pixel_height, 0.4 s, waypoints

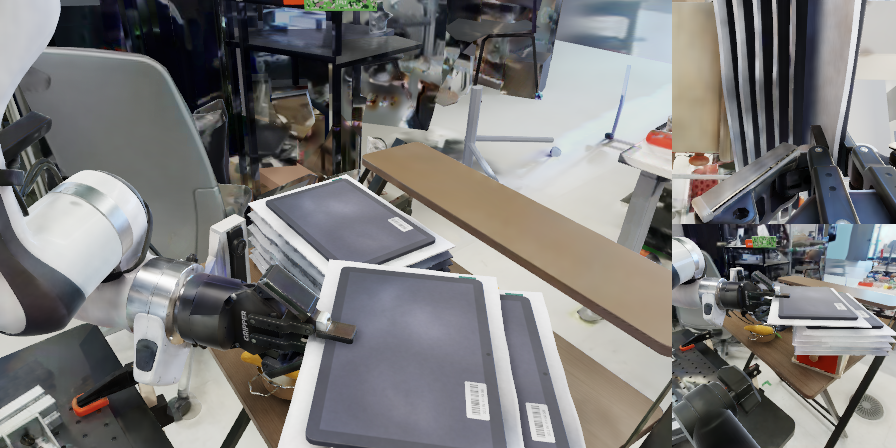R 7 384 419, 96 2 -29, 2 -100 1, 13. Camera 572, 0 51 86, 100 0 0

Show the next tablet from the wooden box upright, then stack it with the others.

R328192321496483442487
